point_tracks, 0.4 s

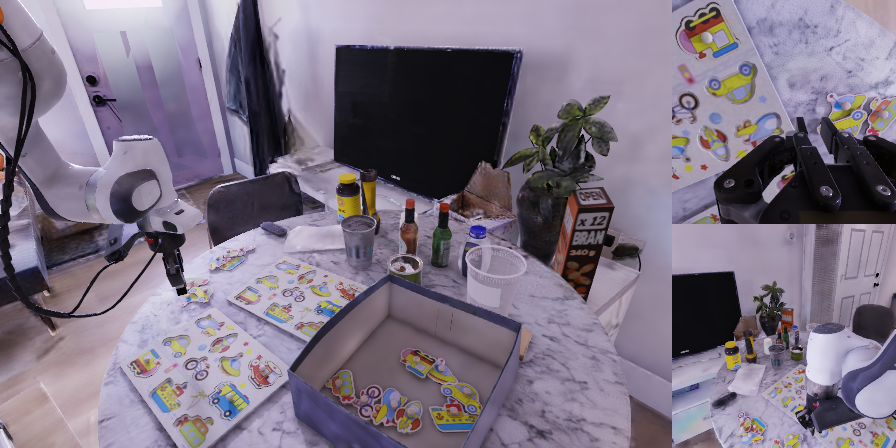R -352 142 859, 4 87 49, -38 -44 81, 22. Camera 599, -6 -88 -48
0: (167.6, 241.9, 0.800)
1: (181.7, 292.1, 0.842)
2: (180.7, 281.4, 0.876)

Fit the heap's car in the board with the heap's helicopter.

0: (197.5, 229.0, 0.886)
1: (204.2, 276.9, 0.920)
2: (202.8, 268.0, 0.955)
